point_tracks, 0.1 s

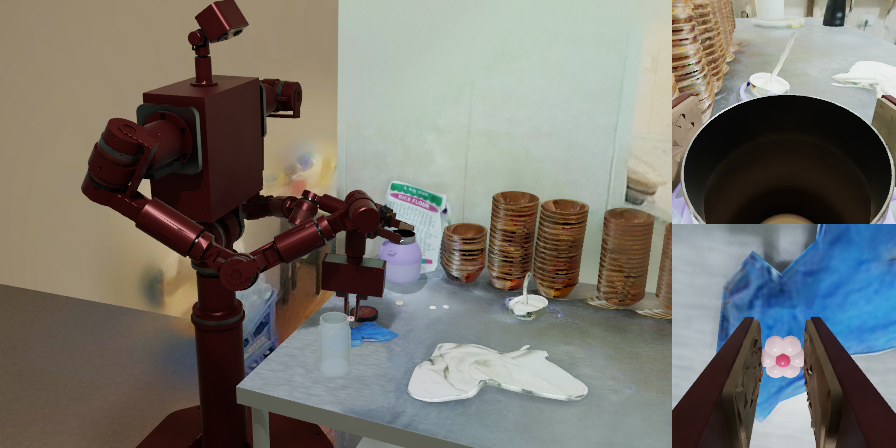R 36 210 1826, -4 91 42, 98 11 -15, 15. L 172 24 2023, 84 34 -41, -51 29 -81, 67. Camera 881, 0 -94 -34
0: (354.1, 268.8, 1.775)
1: (344.2, 313.2, 1.829)
2: (358.9, 315.2, 1.823)
10: (362.8, 217.4, 2.072)
11: (395.1, 238.3, 1.987)
12: (410.0, 228.2, 2.058)

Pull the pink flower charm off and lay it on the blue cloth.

0: (354.9, 267.9, 1.785)
1: (349.9, 314.8, 1.828)
2: (358.4, 315.6, 1.825)
10: (362.7, 217.4, 2.072)
11: (398.7, 235.9, 2.004)
12: (406.5, 230.5, 2.041)
